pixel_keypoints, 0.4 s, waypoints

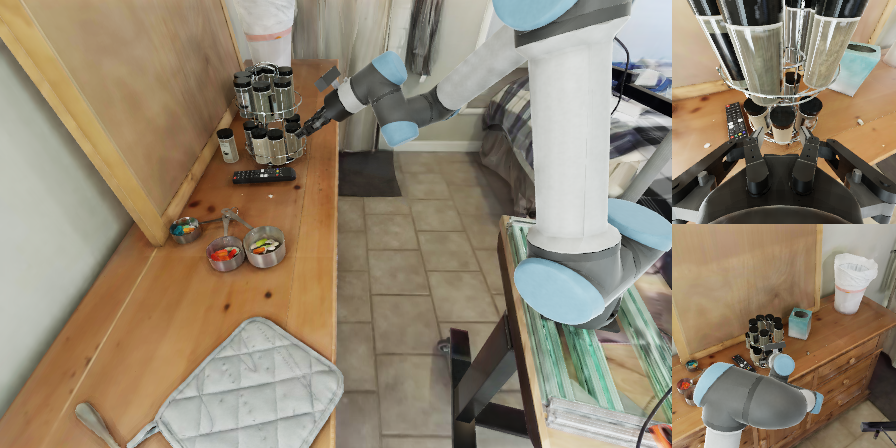R -85 -261 891, -73 28 62, 34 -64 69, 56. Camera 520, -1 -73 -68

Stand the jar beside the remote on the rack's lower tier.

R509317481469365469484339494
